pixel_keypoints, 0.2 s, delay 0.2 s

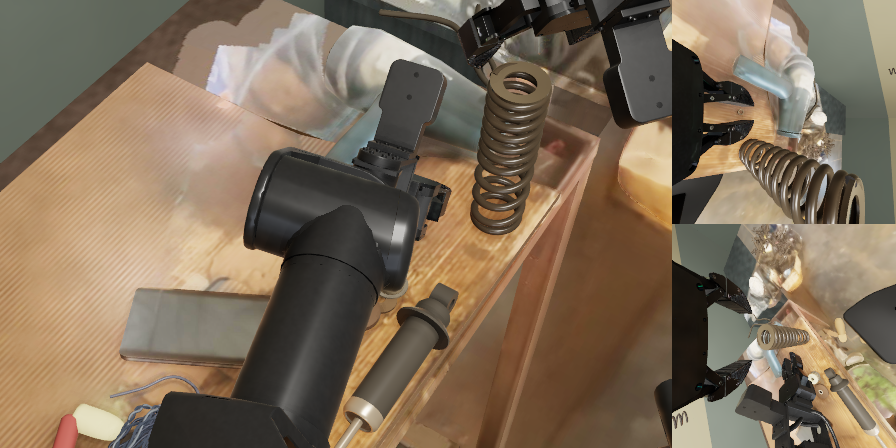R 169 -164 966, -17 17 97, -94 26 -21, 87. L 83 -37 1118, 25 -10 96, 93 31 -21, 26. Camera 885, 0 -63 -78

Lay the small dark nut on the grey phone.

R734157500739211501629252500 L545447509592463506557443508
